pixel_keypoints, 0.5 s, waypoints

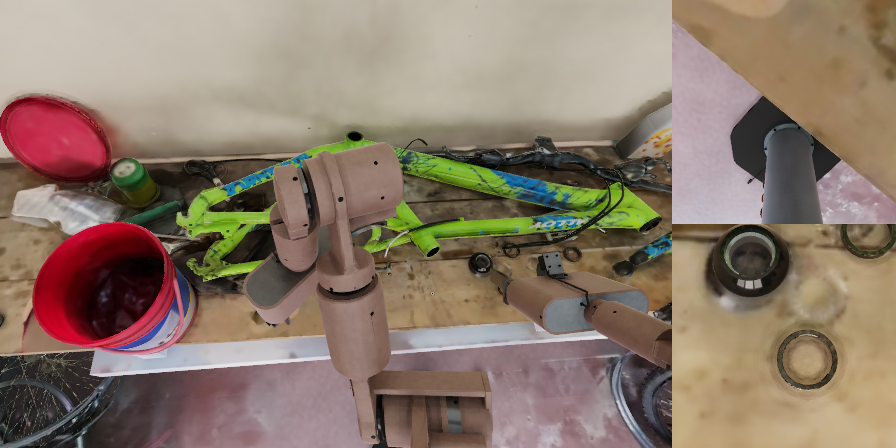R 334 91 681, -9 -15 99, 99 -9 8, 82. L -52 120 614, -4 44 90, 70 -63 34, 81. Camera 734, 3 -46 -89

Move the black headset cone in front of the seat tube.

R698610628633574592678555601 L465574500490578500445642500
